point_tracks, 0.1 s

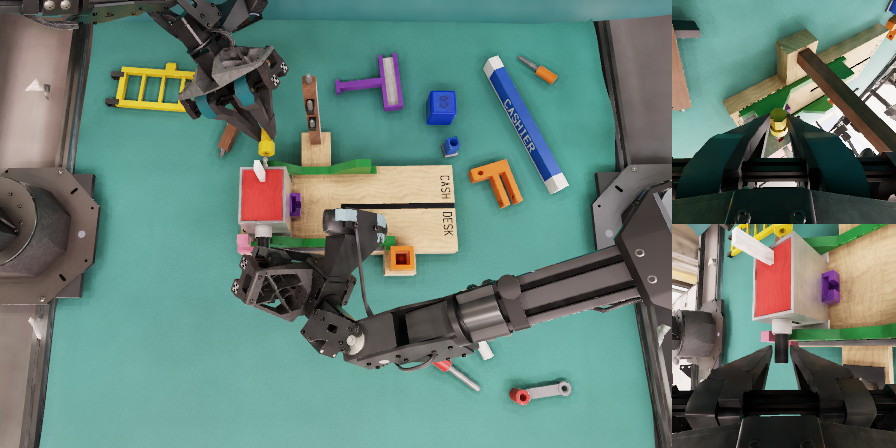R -91 40 597, -58 -40 71, 73 13 67, 14. L -100 -130 636, 48 64 59, 83 -13 -54, 15. Camera 673, 0 -22 -98
0: (316.8, 302.2, 0.512)
1: (255.5, 253.5, 0.586)
2: (277.3, 255.7, 0.609)
10: (209.1, 57.7, 0.565)
11: (274.3, 128.3, 0.627)
12: (255.4, 134.5, 0.646)

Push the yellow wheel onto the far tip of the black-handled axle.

0: (316.8, 302.4, 0.512)
1: (260.3, 254.1, 0.591)
2: (273.0, 255.4, 0.604)
10: (207.1, 62.8, 0.565)
11: (268.0, 134.7, 0.630)
12: (257.2, 138.0, 0.641)
